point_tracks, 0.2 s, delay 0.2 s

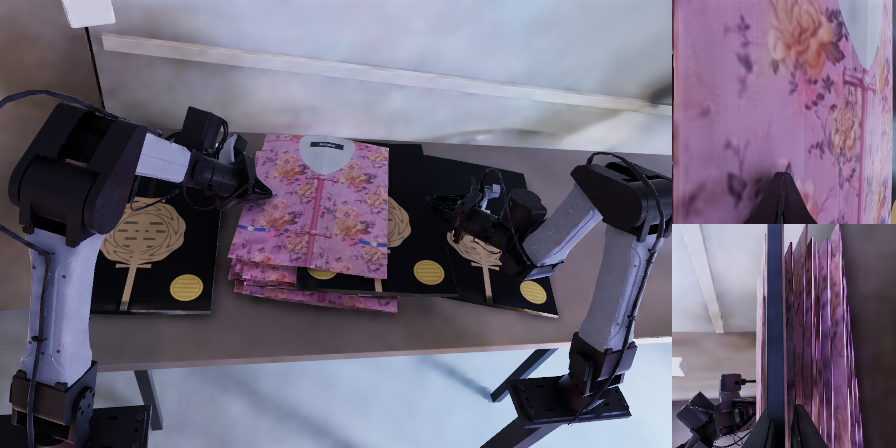R 202 -47 1008, -80 -44 40, -2 69 73, 10. L -139 -62 943, 65 19 74, 72 -47 -51, 0. Camera 755, 17 -66 -73
0: (484.7, 226.9, 0.960)
1: (432.9, 196.4, 0.997)
2: (430.6, 206.7, 1.019)
10: (214.6, 176.5, 0.855)
11: (268.9, 189.8, 0.938)
12: (262.4, 194.9, 0.949)

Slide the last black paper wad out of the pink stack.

0: (493.1, 226.3, 0.964)
1: (440.6, 198.3, 1.006)
2: (439.1, 205.1, 1.020)
10: (214.1, 186.3, 0.864)
11: (267.7, 199.7, 0.947)
12: (261.2, 204.8, 0.957)
